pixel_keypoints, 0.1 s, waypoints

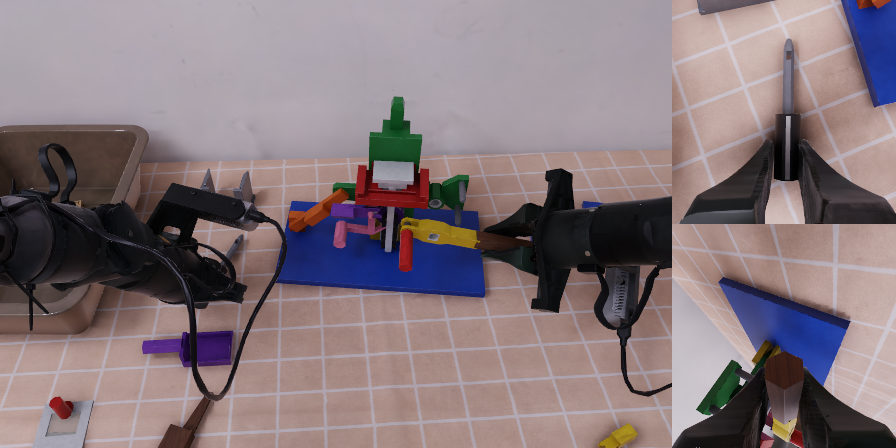R 179 23 616, -56 8 82, -18 96 -22, 18. L -152 71 658, 19 25 95, 94 23 -25, 17. Camera 543, -3 -68 -73

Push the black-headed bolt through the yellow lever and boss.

R763520500662515497660546502 L320558493382592496362582493
